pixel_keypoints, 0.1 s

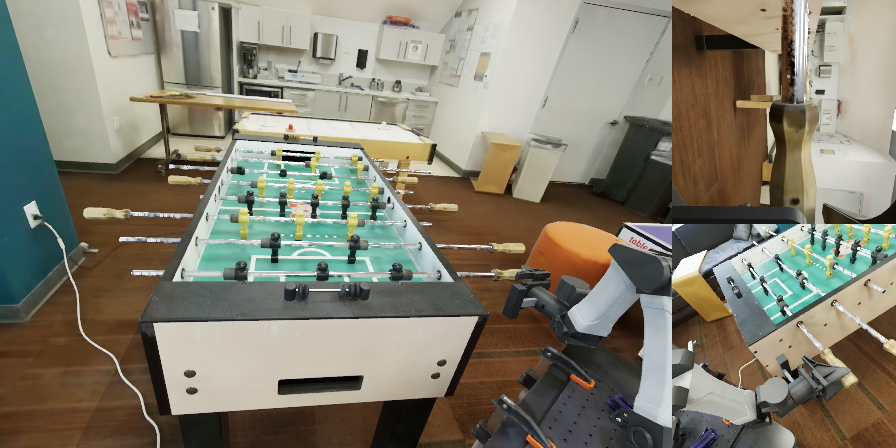R 555 159 970, -26 -37 89, 10 -93 -36, 63. Camera 607, 11 -87 -47

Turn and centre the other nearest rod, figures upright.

R720612497683593496690561499
